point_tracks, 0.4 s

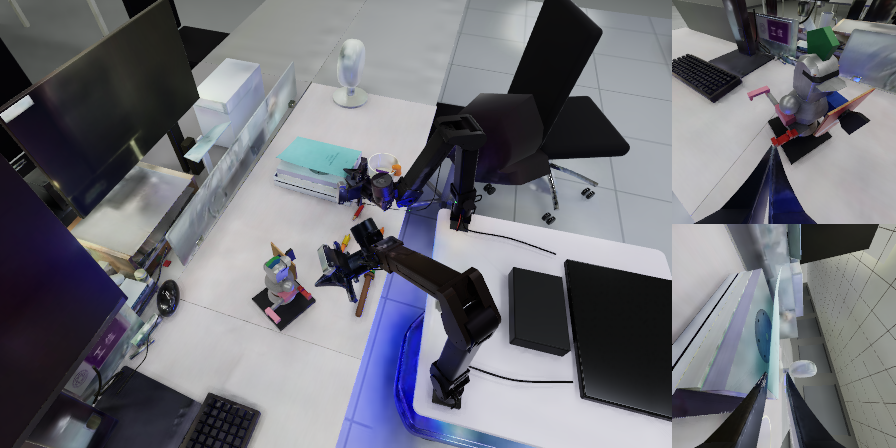R 36 -168 1263, -64 -54 54, 6 -74 -67, 20. L -43 154 980, -84 47 26, -24 -76 60, 0. Camera 1023, 0 -62 -79
0: (372.1, 191.0, 1.198)
1: (346.4, 178.0, 1.277)
2: (347.3, 168.0, 1.250)
10: (359.6, 263.3, 0.949)
11: (318.5, 280.7, 0.986)
12: (320.1, 287.4, 0.974)

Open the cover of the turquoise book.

0: (377.0, 172.7, 1.171)
1: (347.7, 166.4, 1.250)
2: (349.7, 154.8, 1.233)
10: (359.6, 263.3, 0.949)
11: (318.5, 280.7, 0.986)
12: (320.2, 287.4, 0.974)
